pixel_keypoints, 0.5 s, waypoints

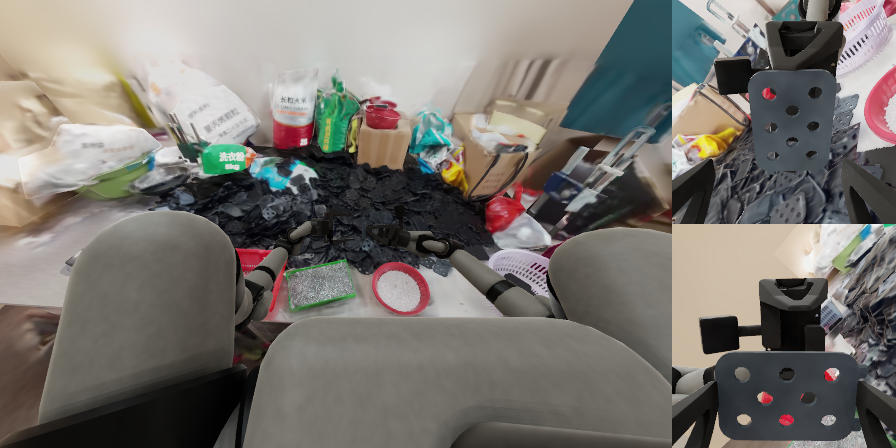R 104 19 628, -97 -25 2, 1 3 100, 78. L 52 12 637, 100 1 0, -1 100 -2, 74. Base. Camera 677, 0 -70 -72

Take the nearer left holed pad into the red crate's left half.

R566522500533509509529509492 L491507501526531501526485500 B500500500
